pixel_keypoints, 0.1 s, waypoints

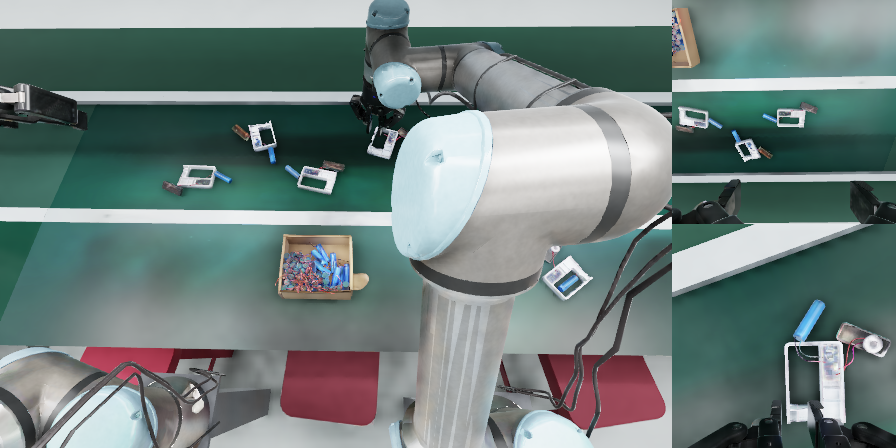R 100 -246 892, 2 42 91, 93 32 -17, 25. L -371 -134 448, 4 -6 100, -100 -3 4, 87. Camera 766, -2 -42 -91

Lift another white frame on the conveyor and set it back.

R539304502529354501542359503 L124302500176346500259348500
